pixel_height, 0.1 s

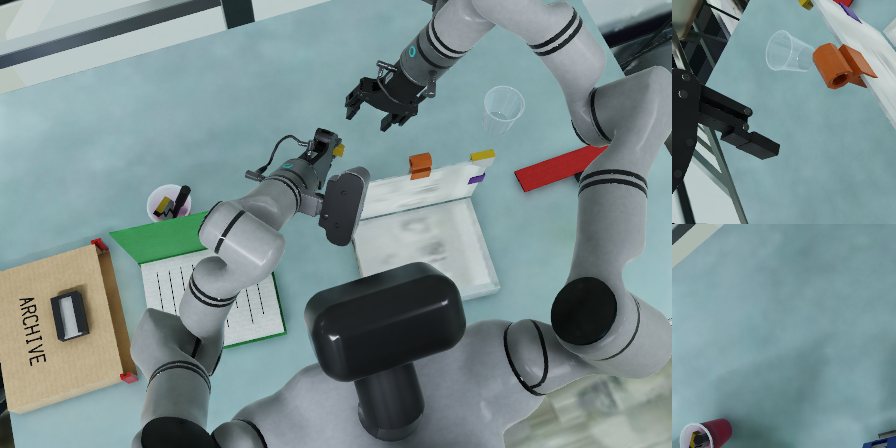R 49 895 507, -41 91 0, 91 40 -13, 50. L -5 949 484, 32 66 68, -21 74 -63, 13. Camera 1194, 0 93 36, 100 0 0

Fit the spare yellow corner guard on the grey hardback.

R413126283502480486501 L343157245469488495487
